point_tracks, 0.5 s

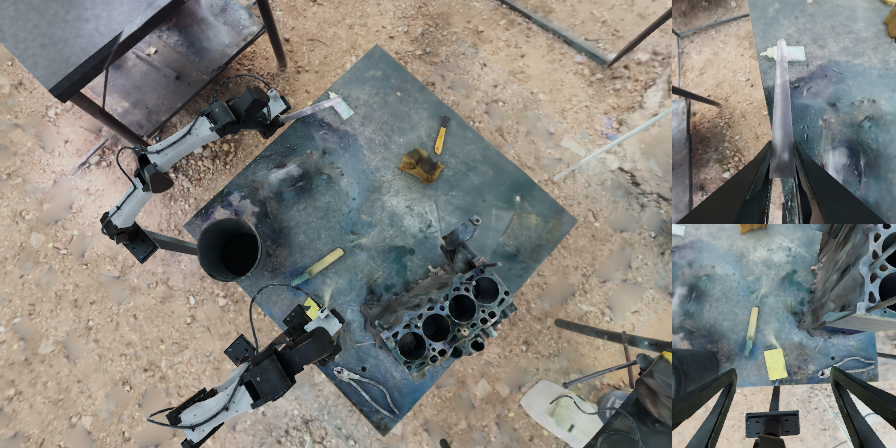R -37 250 906, 35 -18 92, 71 70 -13, 98. L -184 -335 1181, 50 -21 84, 56 82 -13, 22. Camera 1249, 0 -16 -99
0: (300.0, 348.2, 0.796)
1: (304.8, 307.0, 0.914)
2: (338.0, 341.7, 0.898)
10: (254.0, 119.8, 1.080)
11: (282.9, 126.1, 1.178)
12: (275.9, 116.0, 1.184)

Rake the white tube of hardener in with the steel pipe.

0: (300.0, 348.2, 0.796)
1: (304.8, 307.0, 0.913)
2: (338.0, 341.7, 0.898)
10: (245.8, 135.6, 1.066)
11: (271.0, 142.0, 1.173)
12: (267.9, 137.0, 1.176)
